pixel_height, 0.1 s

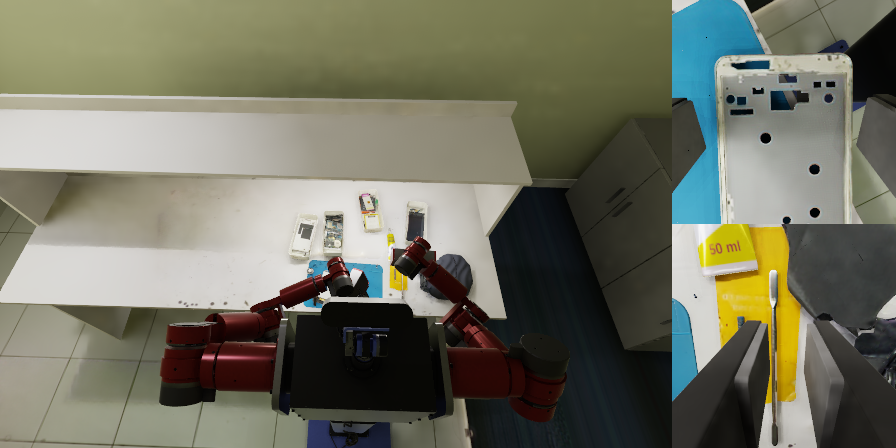R 266 1257 604, 2 98 21, 100 0 -8, 17. L 79 1303 457, 32 93 -17, -49 1 -87, 78. Camera 1329, -1 85 53, 100 1 0

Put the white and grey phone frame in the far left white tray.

R408265072500500500498 L361308024499499499500
